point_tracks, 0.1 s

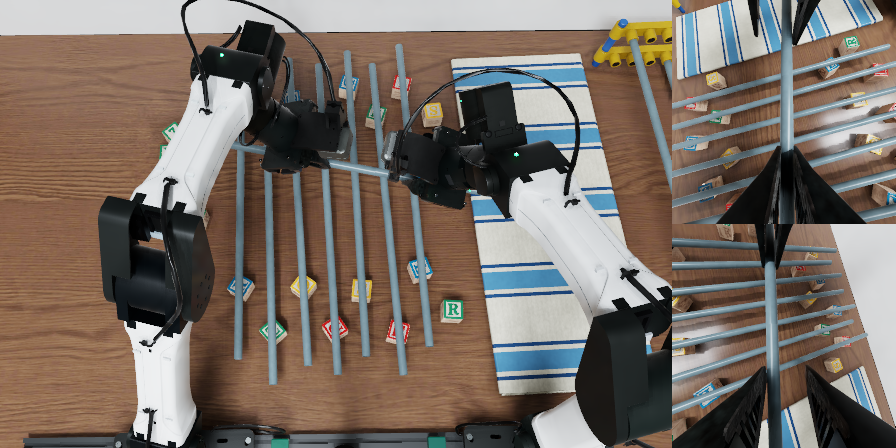R 113 -80 851, -49 -6 87, 20 -98 4, 40. L -18 -95 863, 58 34 74, -21 94 -27, 12. Camera 925, 0 -35 -94
0: (468.8, 168.1, 0.746)
1: (408.6, 189.6, 0.849)
2: (416.5, 150.1, 0.852)
10: (270.2, 122.9, 0.775)
11: (321.4, 170.4, 0.859)
12: (325.9, 151.0, 0.867)

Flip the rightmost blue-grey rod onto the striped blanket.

0: (467.4, 177.1, 0.749)
1: (407.2, 197.1, 0.852)
2: (415.1, 157.3, 0.854)
10: (270.2, 122.9, 0.775)
11: (322.1, 166.8, 0.860)
12: (325.0, 154.6, 0.866)
